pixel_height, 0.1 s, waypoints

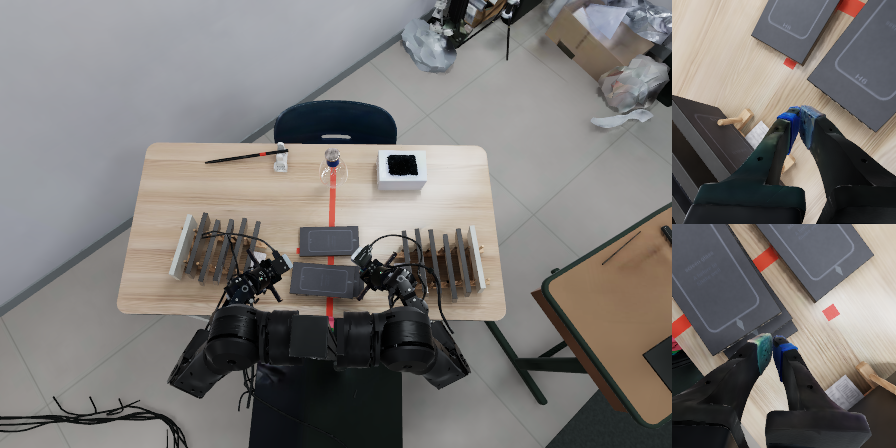R 66 1113 244, -41 85 34, 64 0 76, 0. L -174 1100 258, 36 78 51, 52 29 -80, 0. Camera 1210, -1 94 33, 100 1 0

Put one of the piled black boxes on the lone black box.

R363271097501499500500 L280264106497503504500
